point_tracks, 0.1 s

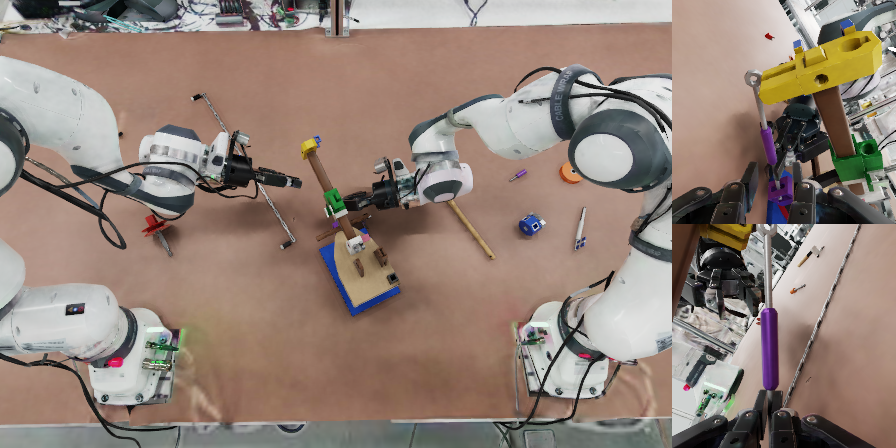R -10 -46 1044, -96 20 18, 12 -26 96, 6. L -102 -103 997, 94 16 30, 26 23 -94, 28. Camera 1042, -1 -34 -94
0: (377.0, 196.8, 1.023)
1: (331.5, 207.7, 1.032)
2: (332.7, 205.5, 1.056)
10: (247.0, 173.3, 0.961)
11: (296.9, 184.2, 0.974)
12: (293.7, 181.7, 1.020)

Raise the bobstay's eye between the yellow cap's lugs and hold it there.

0: (375.5, 195.8, 1.021)
1: (330.0, 206.3, 1.032)
2: (331.0, 204.6, 1.051)
10: (247.0, 173.3, 0.961)
11: (296.9, 184.2, 0.975)
12: (293.7, 181.7, 1.019)
